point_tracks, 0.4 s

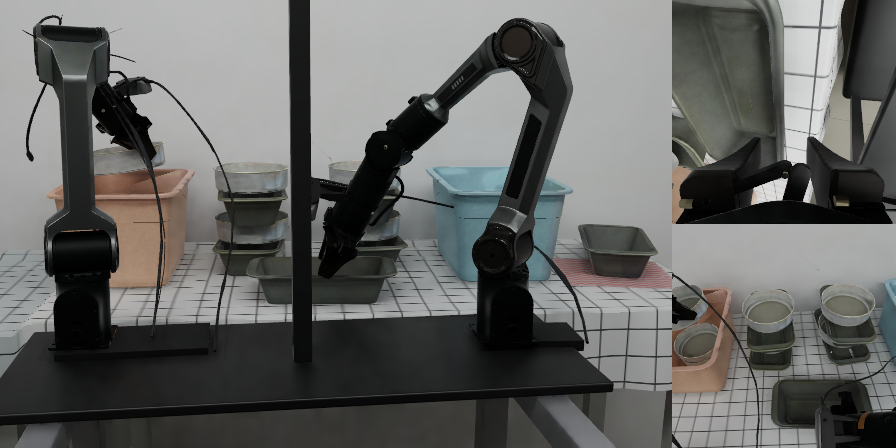R -16 62 1248, -44 79 43, 1 49 -87, 41. L -353 -135 1429, 47 65 59, -75 -5 66, 6. Camera 414, 0 -98 -22
0: (359.2, 203.1, 1.196)
1: (326.1, 252.1, 1.275)
2: (326.2, 271.8, 1.222)
10: (105.5, 104.3, 1.358)
11: (143.4, 152.1, 1.437)
12: (151.4, 152.0, 1.420)

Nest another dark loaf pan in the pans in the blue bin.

0: (351.7, 217.5, 1.211)
1: (322.0, 269.4, 1.282)
2: (322.2, 284.5, 1.241)
10: (105.4, 137.5, 1.384)
11: (145.1, 186.0, 1.449)
12: (151.1, 184.8, 1.435)
